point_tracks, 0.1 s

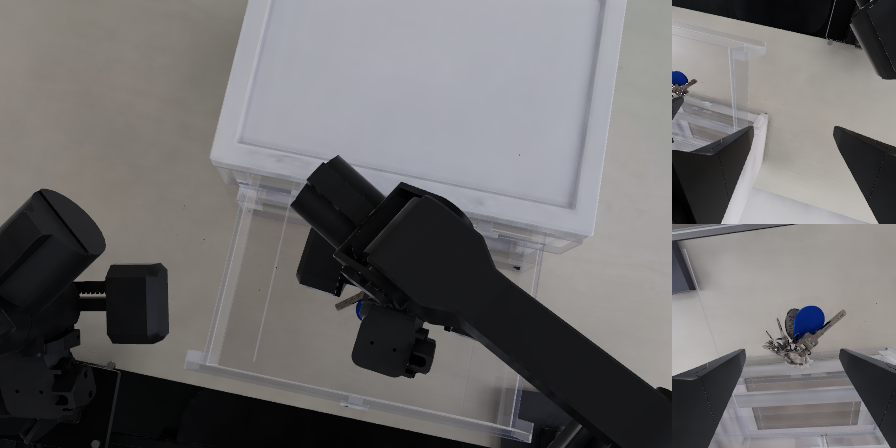R 62 65 742, 2 19 98, -95 -29 8, 86. L -213 61 659, 19 -2 98, -98 2 19, 75. Camera 869, 0 -19 -98
0: (405.7, 273.5, 0.624)
1: (447.9, 304.0, 0.737)
2: (347.3, 272.7, 0.746)
10: (16.9, 309.7, 0.542)
11: (51.3, 291.5, 0.669)
12: (148.6, 291.4, 0.650)

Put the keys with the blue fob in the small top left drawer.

0: (405.5, 274.3, 0.631)
1: (446.7, 305.1, 0.744)
2: (347.4, 273.1, 0.753)
10: (17.0, 309.7, 0.542)
11: (51.6, 291.5, 0.669)
12: (148.2, 291.4, 0.651)
